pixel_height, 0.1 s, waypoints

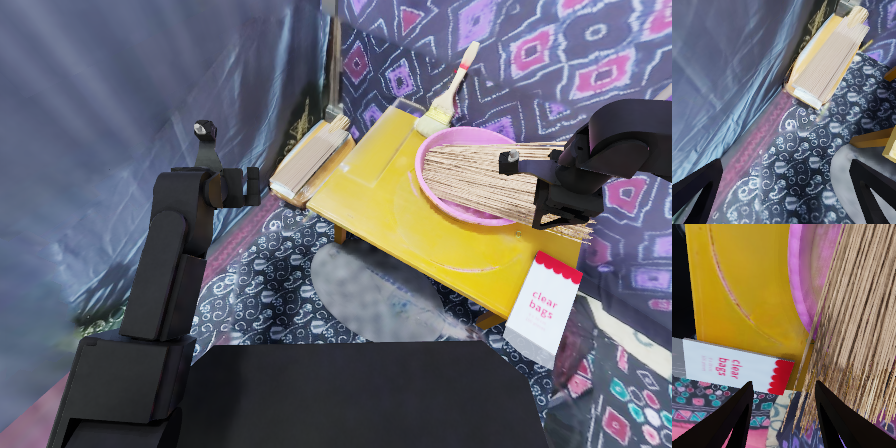R 344 421 268, 3 100 -1, 36 0 93, 46. L -206 463 358, -1 75 66, 100 0 1, 99. Base. Camera 805, 0 86 50, 100 0 0

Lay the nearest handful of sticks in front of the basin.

R538195391501508503495 L229185342499500501501 B500500500
